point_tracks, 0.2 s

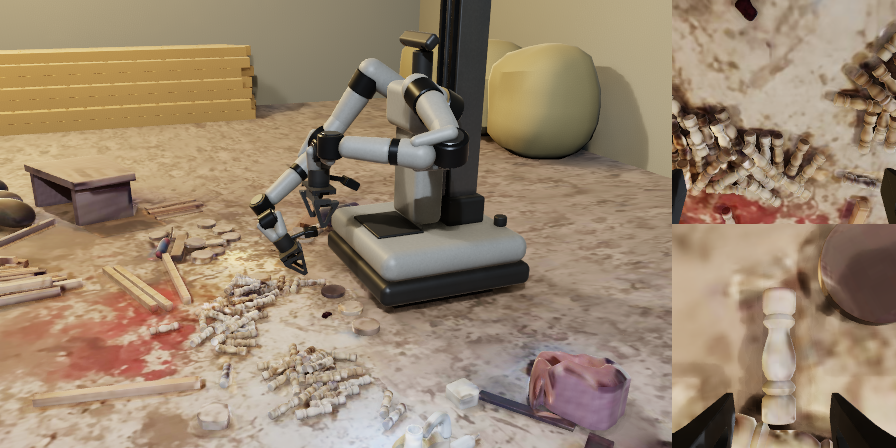R -103 140 2025, 53 76 37, 14 35 -93, 43. L -47 -16 1696, -2 95 31, 34 30 -89, 90. Camera 890, 0 -94 -34
0: (281.9, 239.9, 1.981)
1: (302.5, 264.5, 2.054)
2: (304.3, 272.7, 1.996)
10: (318.8, 173.8, 1.659)
11: (324.9, 224.4, 1.647)
12: (311.8, 212.2, 1.745)

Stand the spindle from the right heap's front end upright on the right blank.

0: (285.3, 245.0, 1.988)
1: (304.7, 269.8, 2.061)
2: (306.9, 278.1, 2.004)
10: (318.8, 173.8, 1.659)
11: (324.8, 224.4, 1.647)
12: (311.8, 212.2, 1.745)
